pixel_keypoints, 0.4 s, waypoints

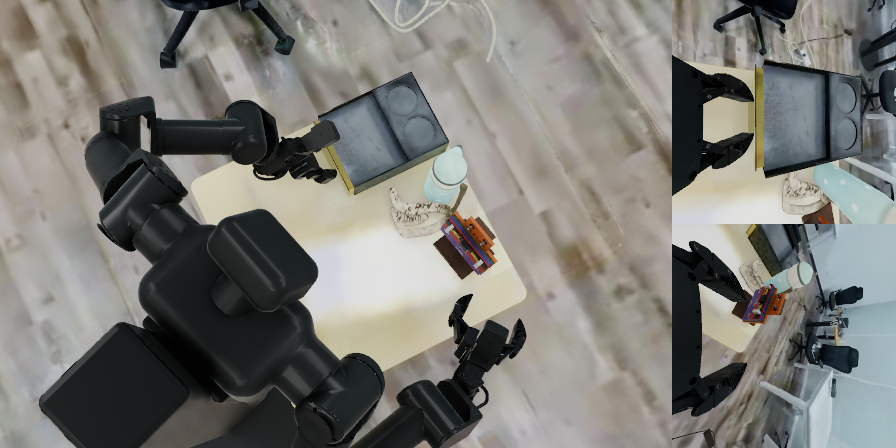R 338 175 1776, 39 -59 71, 88 46 -10, 105. L -26 -152 2006, 43 -3 90, 44 88 -18, 60. Camera 1981, 0 -20 -98

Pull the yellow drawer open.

L446417497476436498464401497
